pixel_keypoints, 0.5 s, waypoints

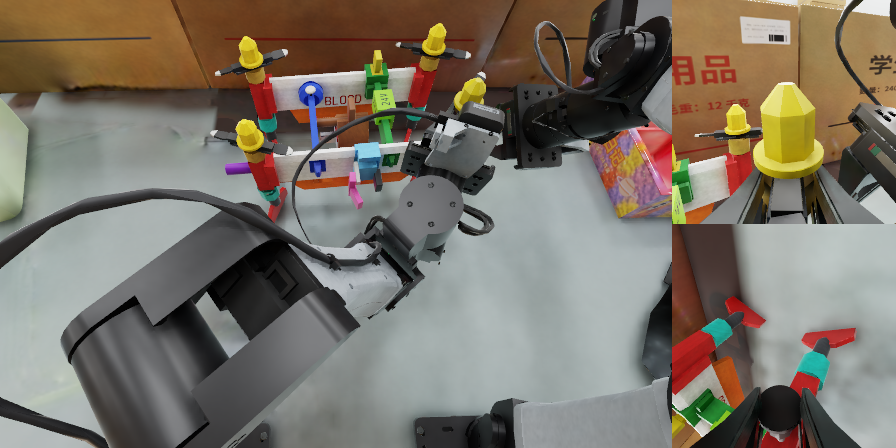R 225 -122 494, -30 -1 95, 8 100 4, 25. L 163 -141 429, 37 -90 22, 93 34 -16, 28. Camera 553, 0 -43 -90

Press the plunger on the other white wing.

R728343500651368501651388499 L594472550627359559612353548
